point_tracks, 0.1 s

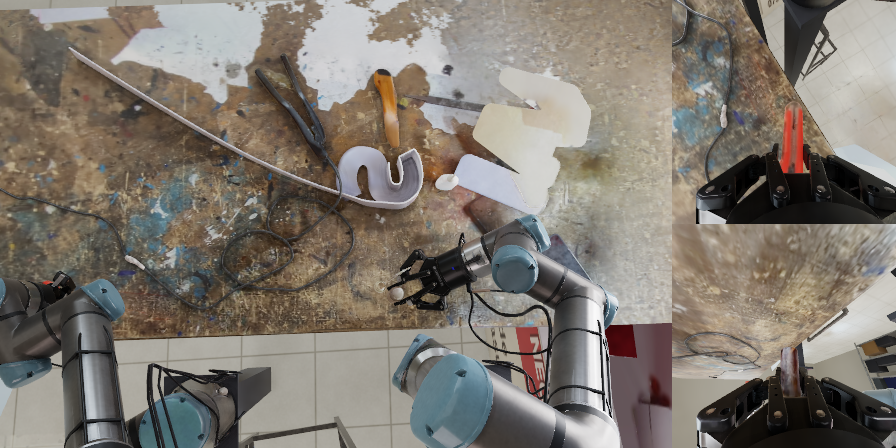R 129 148 1229, -80 43 42, 39 90 -18, 30. L -580 174 1247, 0 19 98, -51 85 -16, 42. Camera 1333, 0 -19 -98
0: (447.4, 271.8, 1.178)
1: (392.5, 283.3, 1.233)
2: (402.2, 305.4, 1.224)
10: (36.1, 302.5, 1.129)
11: (55.9, 318.2, 1.242)
12: (72.8, 293.1, 1.252)

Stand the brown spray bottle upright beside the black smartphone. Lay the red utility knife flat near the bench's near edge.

0: (448.3, 271.6, 1.177)
1: (396.0, 289.4, 1.230)
2: (400.0, 298.4, 1.226)
10: (36.1, 302.6, 1.129)
11: (61.5, 309.9, 1.245)
12: (67.2, 301.3, 1.248)
